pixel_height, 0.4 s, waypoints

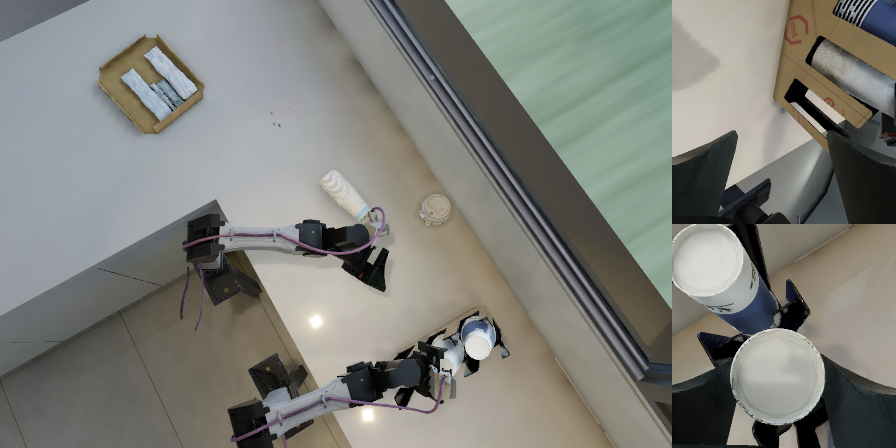R 269 1178 -76, 94 33 4, -2 18 -98, 69. L 103 1237 139, 73 61 -29, 47 -77 -44, 87. Camera 1438, 0 97 23, 100 0 0

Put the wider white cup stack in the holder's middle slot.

R445364253500500501460 L374280202500499500500
